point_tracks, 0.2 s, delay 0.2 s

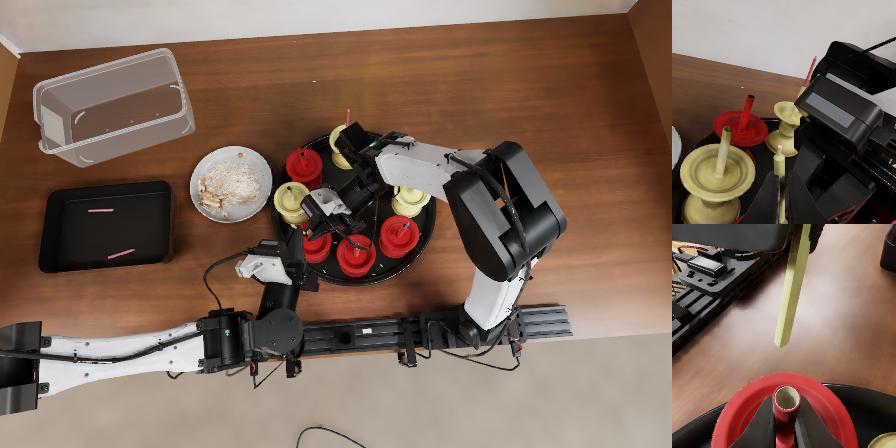R -45 19 733, -73 63 27, -58 -77 26, 10. L -70 18 656, 18 -91 38, 94 5 -33, 3. Camera 812, -1 -29 -96
0: (358.9, 192.9, 0.701)
1: (316.7, 240.3, 0.729)
2: (307.7, 227.9, 0.737)
10: (278.2, 303.5, 0.610)
11: (301.1, 234.7, 0.652)
12: (288.9, 234.0, 0.660)

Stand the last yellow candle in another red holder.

0: (358.8, 193.0, 0.701)
1: (315.8, 239.3, 0.730)
2: (308.4, 229.0, 0.736)
10: (282.6, 297.4, 0.617)
11: (305.7, 229.9, 0.659)
12: (295.0, 228.8, 0.665)
